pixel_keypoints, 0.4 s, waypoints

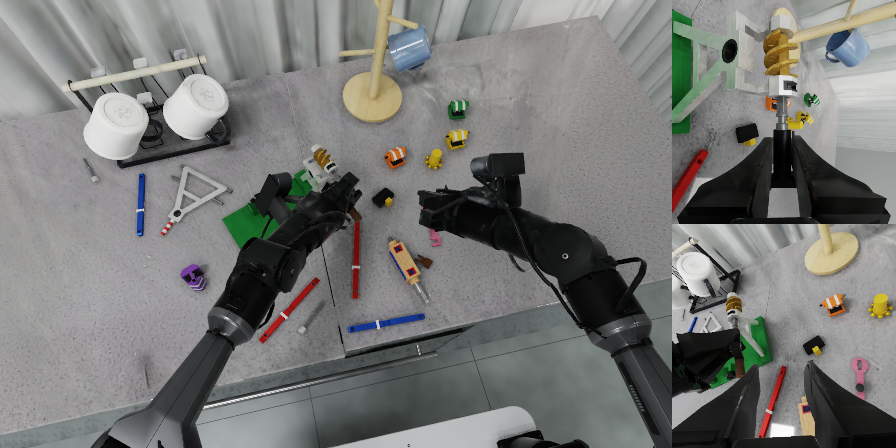R 145 -39 646, -55 -33 77, 83 -10 55, 35. L 16 -54 706, 45 -49 75, 44 -61 -66, 13. Camera 759, -1 -40 -92

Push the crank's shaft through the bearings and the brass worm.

R664510526591468534616464523 L474505500512446506507457494
